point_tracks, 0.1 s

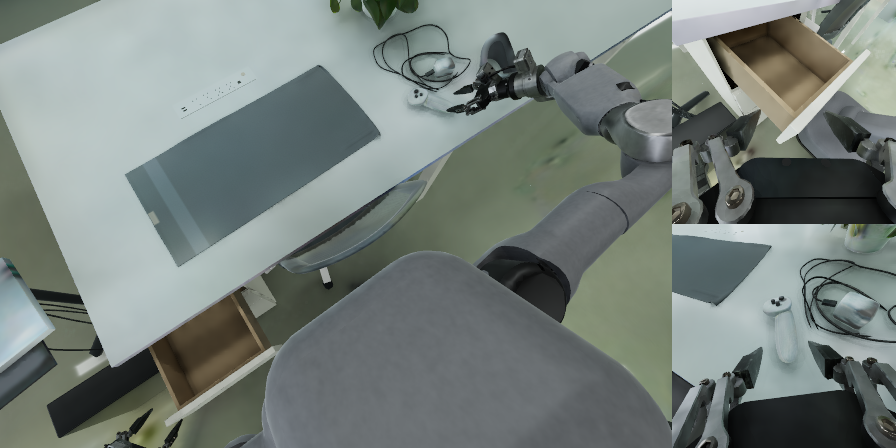R 359 -375 1026, -64 -6 77, 42 -86 29, 68. L -425 479 837, 28 -47 84, 96 14 -24, 88. Camera 915, 0 -31 -95
0: (491.9, 92.0, 0.934)
1: (448.3, 112.6, 1.014)
2: (457.4, 90.9, 1.039)
10: (127.6, 467.1, 0.737)
11: (184.4, 421.6, 0.824)
12: (148.2, 409.5, 0.850)

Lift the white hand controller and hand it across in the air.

0: (491.0, 93.2, 0.938)
1: (447.3, 112.9, 1.017)
2: (456.8, 91.5, 1.042)
10: (122.7, 468.0, 0.724)
11: (181.5, 422.6, 0.811)
12: (145.2, 409.5, 0.838)
